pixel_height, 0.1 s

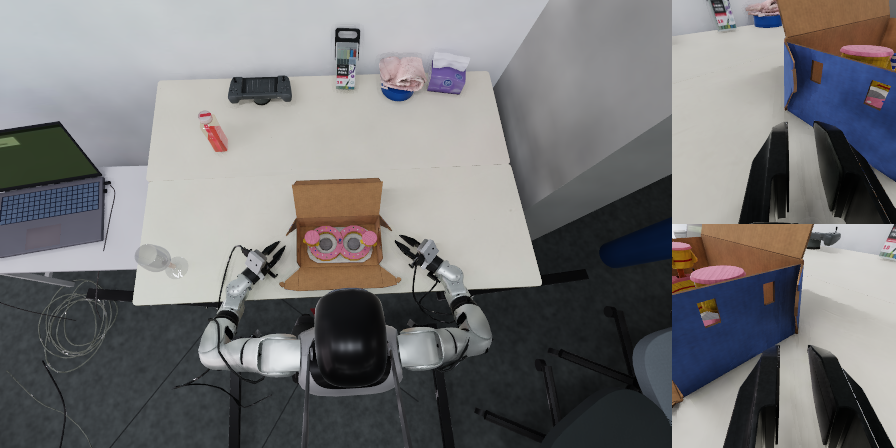R 189 966 262, -76 14 63, 64 1 77, 15. L -161 968 243, 64 14 75, 76 0 -65, 16. Camera 1016, 0 95 31, 100 0 0

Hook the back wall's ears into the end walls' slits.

R403236063495513496498 L277243062493486504497
